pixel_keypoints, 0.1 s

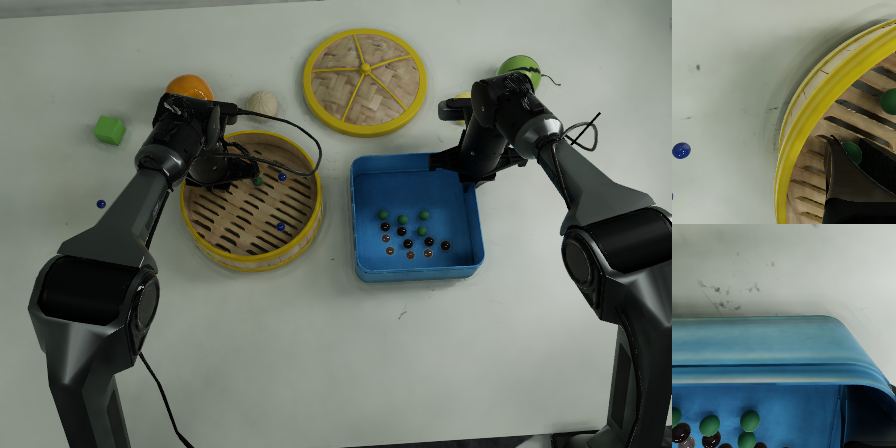R 213 -66 909, 2 43 90, 100 -5 0, 3. L -190 -65 895, -5 28 96, 99 14 1, 15. Camera 855, -1 -35 -94

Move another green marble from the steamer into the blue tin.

R647377500625439500637438500 L365384475388432479370429479
